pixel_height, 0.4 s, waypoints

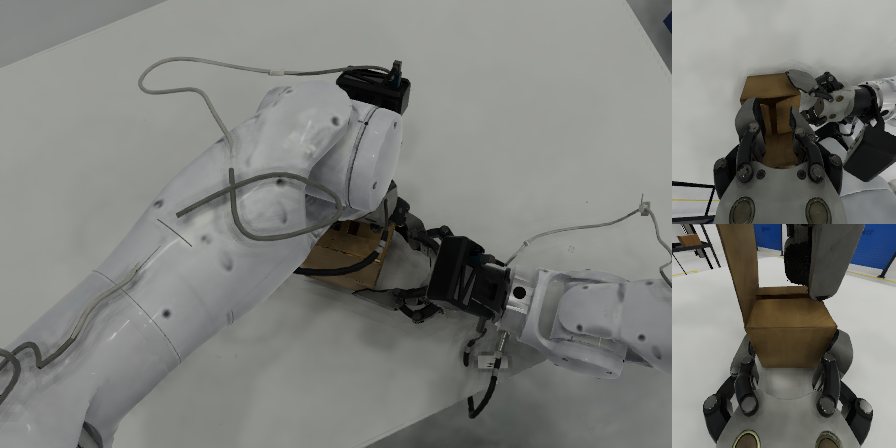R 41 864 184, -94 10 32, 32 1 95, 92. L 26 802 217, 19 98 5, 94 -17 -30, 32. Camera 908, 0 97 25, 100 0 0

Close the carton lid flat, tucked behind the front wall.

R373255044500500500493 L352204184501498474508
